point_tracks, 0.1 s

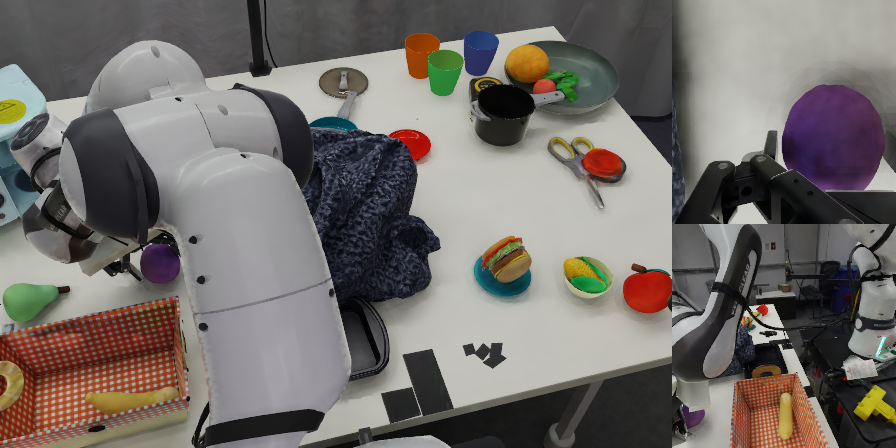R -304 70 1198, 33 57 75, -86 51 -1, 78. Camera 965, 0 -66 -75
0: (121.2, 224.9, 1.107)
1: (184.8, 250.0, 1.198)
2: (135.6, 278.9, 1.197)

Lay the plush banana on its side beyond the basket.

0: (121.6, 224.3, 1.105)
1: (185.3, 249.6, 1.196)
2: (135.6, 278.6, 1.195)
